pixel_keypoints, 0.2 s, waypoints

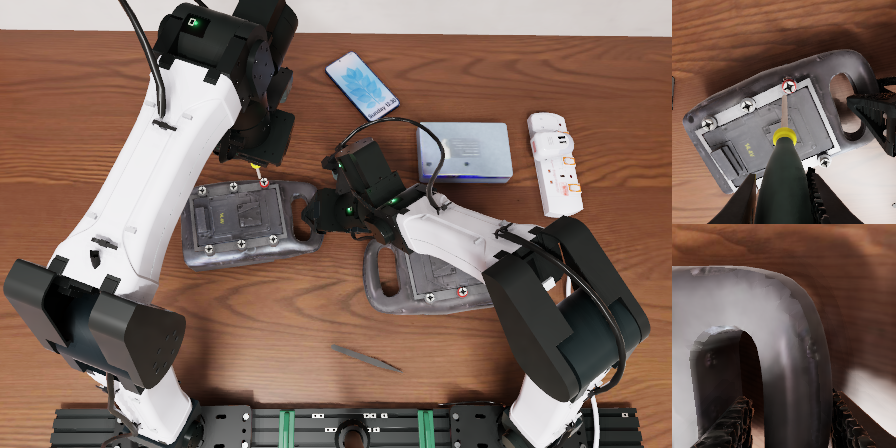R -33 -16 798, -60 5 80, 80 6 60, 33. L -114 -96 629, -8 21 97, 96 29 2, 20. Camera 792, 1 -33 -94

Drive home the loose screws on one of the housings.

R526480500477487514487488488 L409332512426384512415398507
